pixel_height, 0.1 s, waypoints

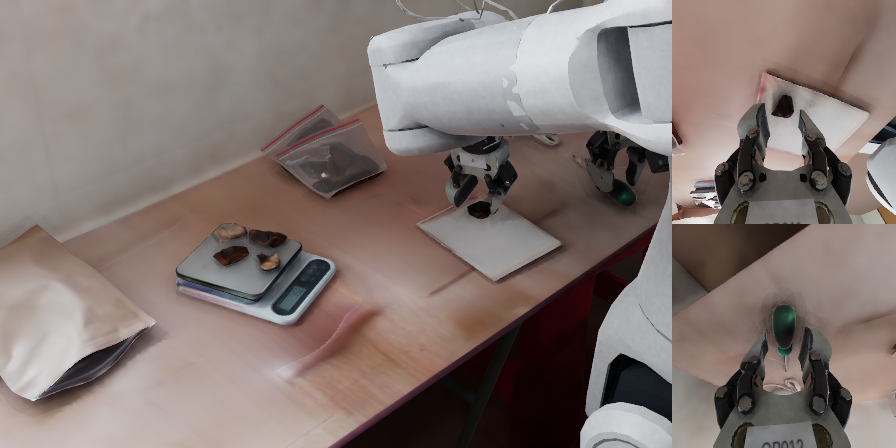R 408 711 1158, 2 100 -5, -96 0 -30, 45. L 203 708 1097, 12 98 17, 83 0 -56, 41. Camera 732, 0 56 83, 100 0 0

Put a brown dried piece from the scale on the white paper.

R620160057500500501502 L466184058499509501501
